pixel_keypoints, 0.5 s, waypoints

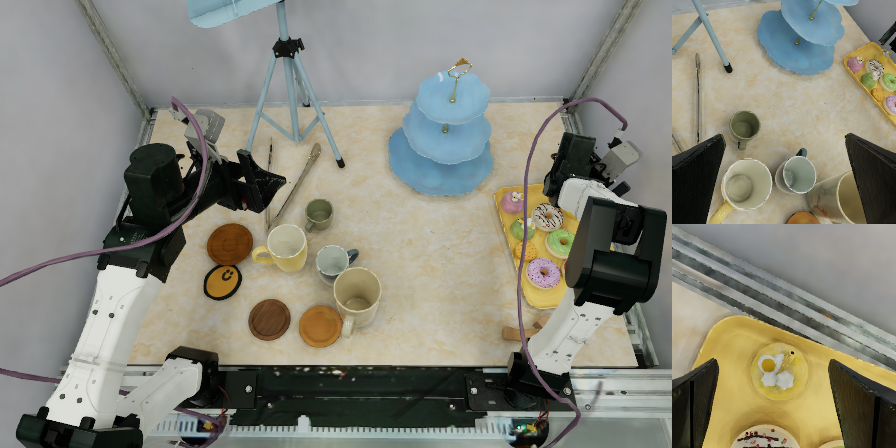R 563 -70 1024, 79 -7 61, 43 77 -46, 79. L -125 -83 771, 63 -53 56, 75 26 -60, 89. Camera 950, -4 -49 -87

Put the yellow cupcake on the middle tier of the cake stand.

R714478546729452539754497542 L370482500
